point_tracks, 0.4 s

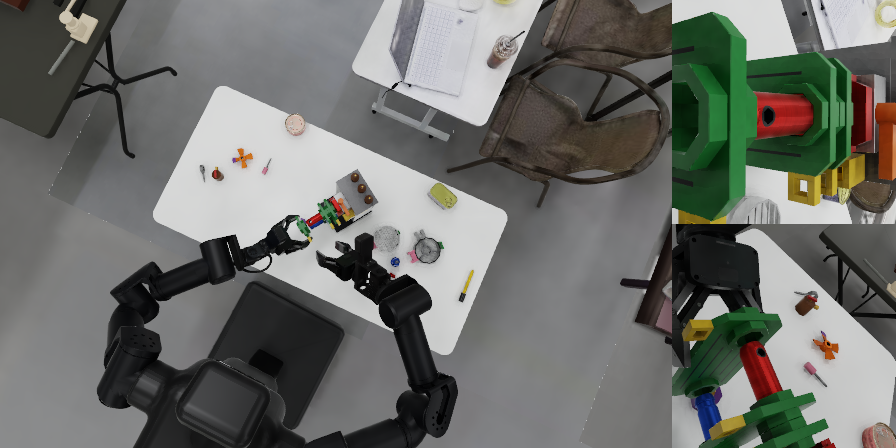R -26 78 1143, -66 -41 63, 75 -35 56, 70. L -105 14 1251, 74 -40 54, 52 85 -8, 76. Camera 1383, 0 -10 -100
0: (355.1, 269.2, 1.068)
1: (316.0, 255.7, 1.118)
2: (338.6, 244.3, 1.169)
10: (274.0, 243.6, 1.187)
11: (311.6, 240.6, 1.247)
12: (296.8, 215.8, 1.255)

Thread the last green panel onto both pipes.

0: (355.0, 269.2, 1.068)
1: (315.9, 255.7, 1.118)
2: (338.6, 244.3, 1.168)
10: (276.5, 242.3, 1.189)
11: (313.0, 238.1, 1.251)
12: (299.9, 216.1, 1.258)
